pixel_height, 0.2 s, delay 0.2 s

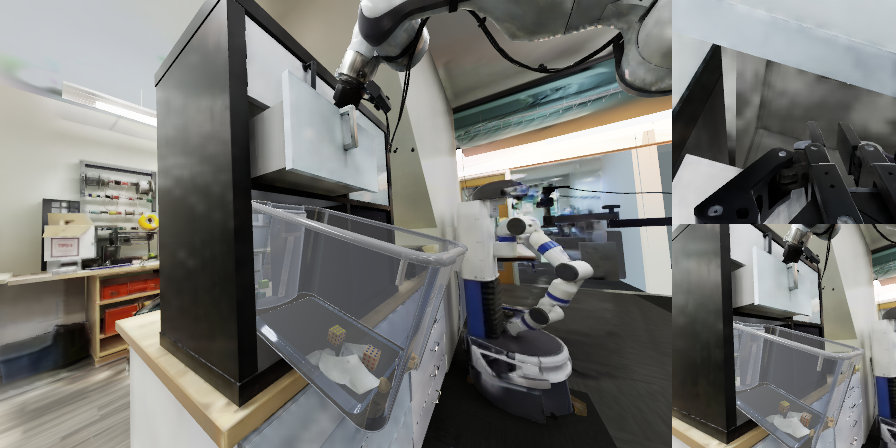R -11 -242 592, -45 80 40, -43 21 -88, 18. Camera 243, 0 -4 100, 100 6 0

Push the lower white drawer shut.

R338117549517455488499
